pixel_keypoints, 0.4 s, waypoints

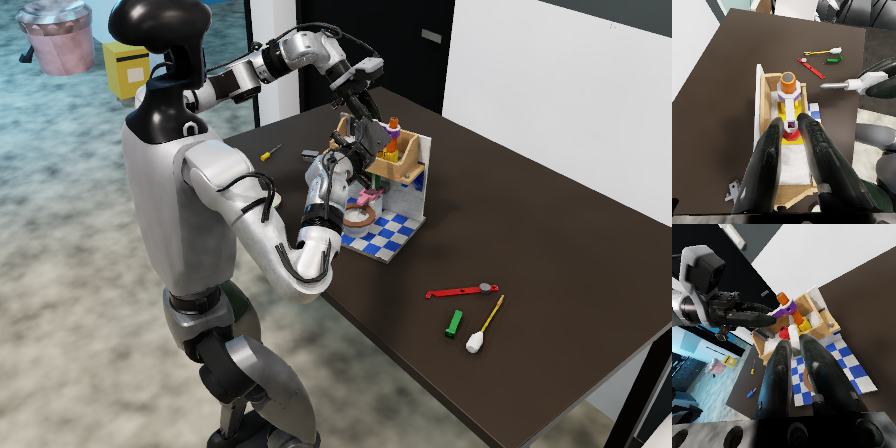R 57 -132 1086, 42 -32 85, 73 68 -10, 8. L 74 -199 1169, 58 80 14, -54 51 -66, 14. Camera 783, 0 -80 -60

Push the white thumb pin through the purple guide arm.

R504416500528387500535398500 L503271502535351504540344496
